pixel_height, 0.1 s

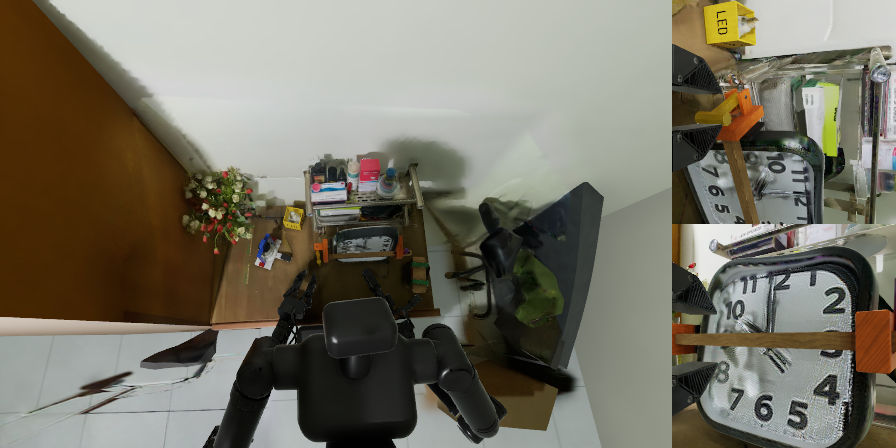R 114 1204 218, -50 1 87, 1 100 -1, 44. L -101 1166 203, 35 27 90, 93 -2 -36, 28. Camera 1344, 0 94 33, 100 0 0

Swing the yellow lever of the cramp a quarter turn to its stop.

R366272139500501500500 L308274180501499501499
